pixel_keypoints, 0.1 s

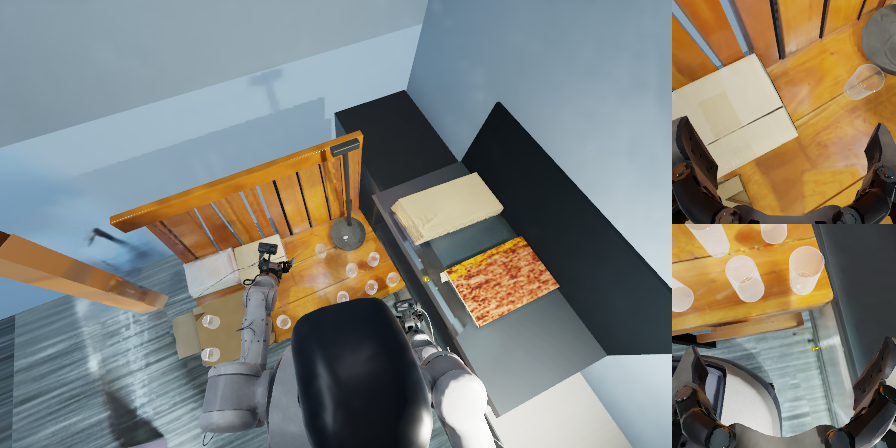R 252 328 1170, -16 -45 88, 98 -20 7, 126. L -232 130 1209, 10 -50 86, 99 9 -6, 126. Camera 1359, -1 -42 -91

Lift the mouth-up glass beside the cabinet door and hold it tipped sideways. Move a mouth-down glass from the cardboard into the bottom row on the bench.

R575656502551628505576617500 L433578497455552499430548498
